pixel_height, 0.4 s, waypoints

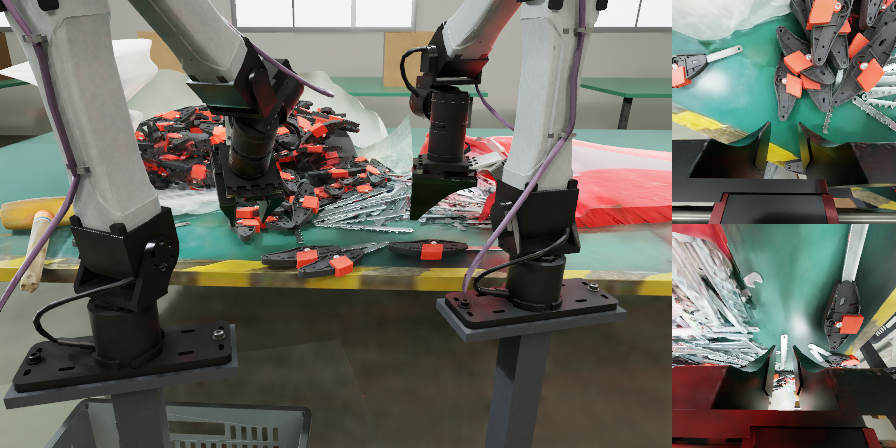R 138 275 784, -2 100 -1, -15 -1 -99, 25. L -140 263 731, -25 73 64, 93 1 35, 42. Camera 316, 0 36 93, 100 0 0

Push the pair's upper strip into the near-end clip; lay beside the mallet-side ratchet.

R418226014500501499501 L246228021500505500501
